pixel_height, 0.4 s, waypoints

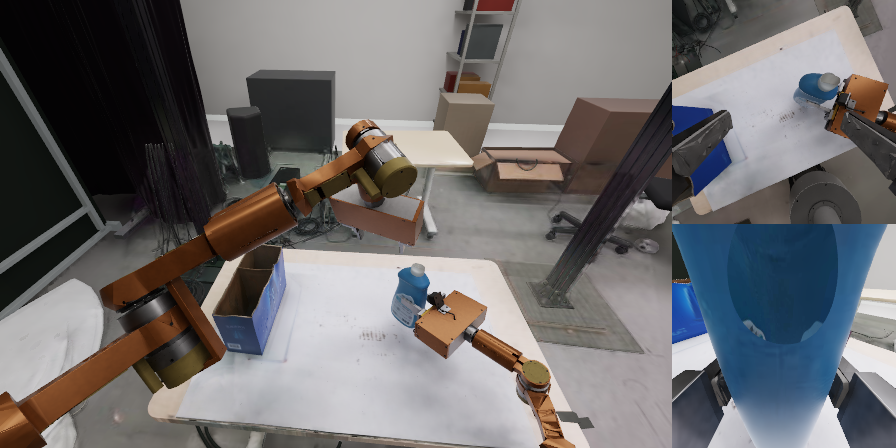R 199 592 484, -62 17 77, 78 2 62, 43. L 96 390 468, 21 91 37, 87 -1 -48, 84. Base. Camera 726, 0 60 80, 100 -1 0

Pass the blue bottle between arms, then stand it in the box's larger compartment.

R372289187503500501457 L381241336500500500500 B500500502
